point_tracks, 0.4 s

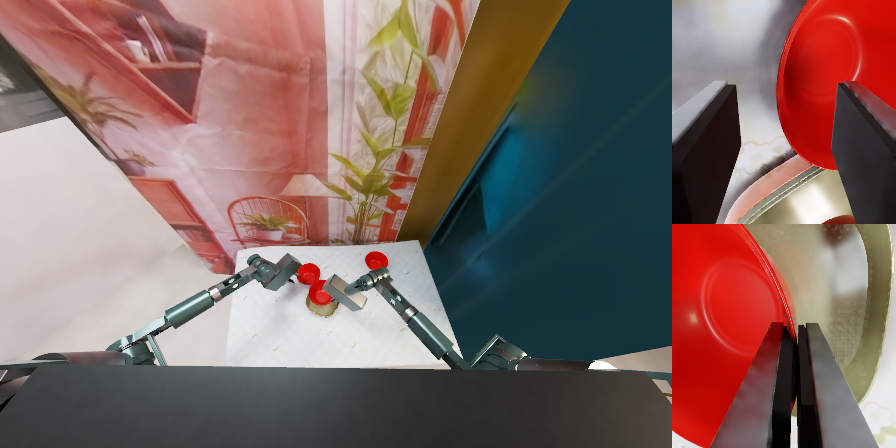R -10 308 866, -36 46 81, 80 60 1, 1. L -184 243 937, 31 43 85, 71 -70 9, 31. Base. Camera 949, 0 -66 -75
0: (344.9, 293.0, 0.768)
1: (331.5, 297.0, 0.866)
2: (335.6, 300.0, 0.866)
10: (280.7, 272.1, 0.835)
11: (299.1, 274.2, 0.940)
12: (290.9, 282.4, 0.935)
base: (0.000, 0.000, 0.000)

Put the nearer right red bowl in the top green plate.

0: (345.8, 293.9, 0.774)
1: (332.5, 297.7, 0.872)
2: (336.3, 300.5, 0.873)
10: (282.2, 274.1, 0.850)
11: (300.3, 275.9, 0.954)
12: (292.5, 283.7, 0.950)
